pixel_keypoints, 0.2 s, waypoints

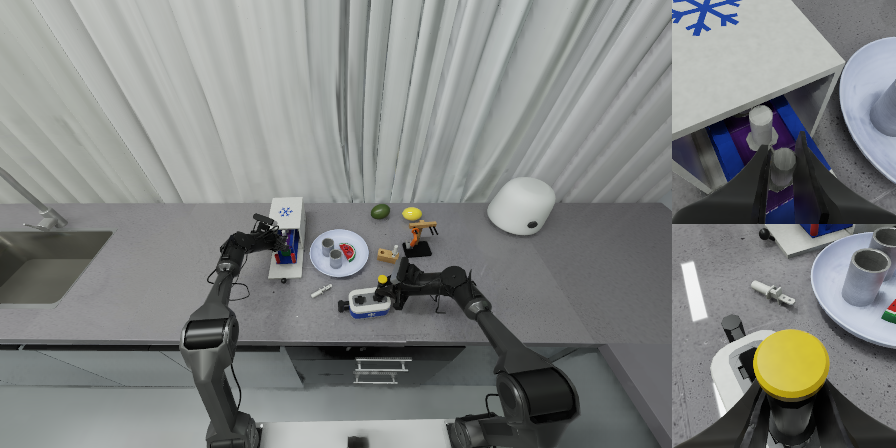R 135 186 776, -74 20 64, 37 -68 64, 22. L -192 54 926, 38 -4 93, 88 34 -34, 13. Camera 822, -2 -68 -73

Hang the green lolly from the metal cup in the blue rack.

R584590500545598509546589491 L424526505449522506444519502
